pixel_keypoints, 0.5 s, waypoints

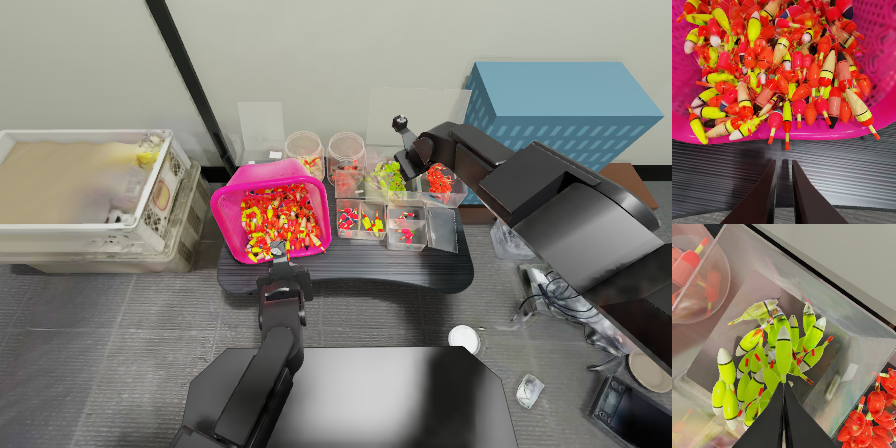R 172 -135 763, -21 19 96, 85 -45 27, 0. L -108 96 658, -11 -36 93, 99 -12 8, 12. Base. Camera 656, 0 -50 -87

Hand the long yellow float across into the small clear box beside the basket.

R590392499561426497573417503 L450603518461556515443560514 B500500500
